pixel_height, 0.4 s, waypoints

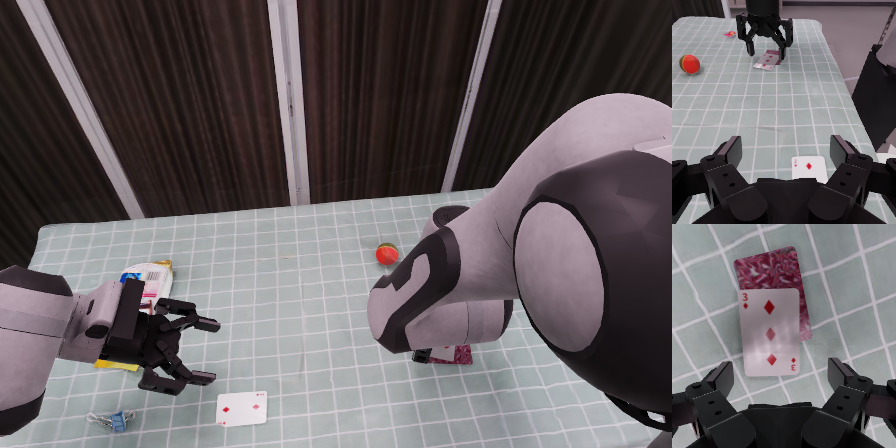R 152 773 399, -2 100 0, -24 0 -97, 80. L -201 666 319, 83 55 7, 9 -1 -100, 78. Camera 809, -1 75 66, 100 1 0

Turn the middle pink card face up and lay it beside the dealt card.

R420339014499500500499 L196329172506501446501
